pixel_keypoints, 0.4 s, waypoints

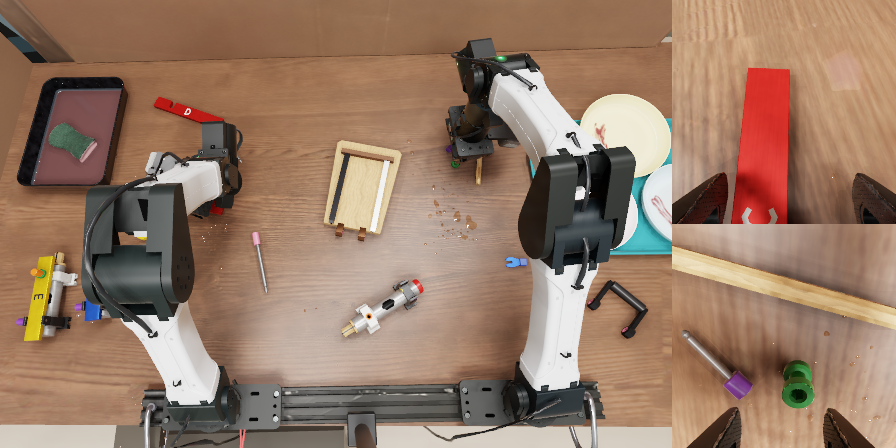R 250 -148 834, 2 29 96, 10 95 -29, 40. L -318 -68 847, -69 5 73, 22 -94 26, 59. Camera 795, -3 -32 -95

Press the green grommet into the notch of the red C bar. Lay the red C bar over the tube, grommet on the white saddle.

R639355519620385515624419515 L376451507356435510342491505
